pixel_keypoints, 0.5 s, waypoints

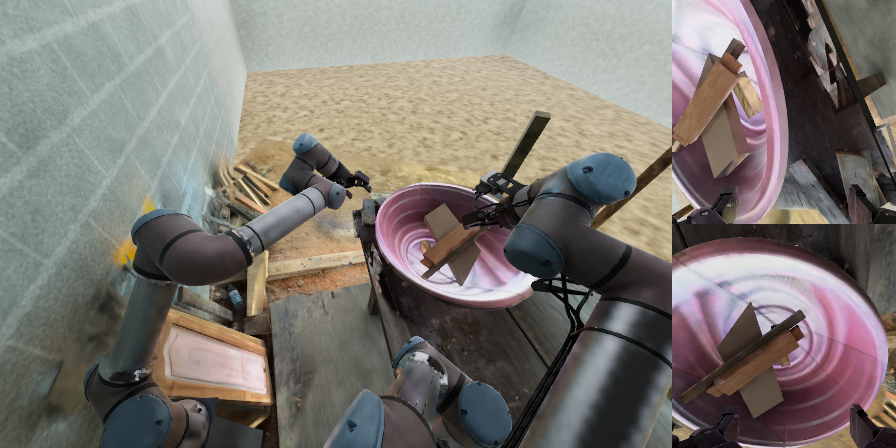R 381 2 659, 1 21 98, -100 3 0, 88. L 97 -118 990, 66 45 60, -73 19 66, 88. Camera 926, -1 -67 -74

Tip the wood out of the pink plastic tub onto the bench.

L522450555531479543552468540
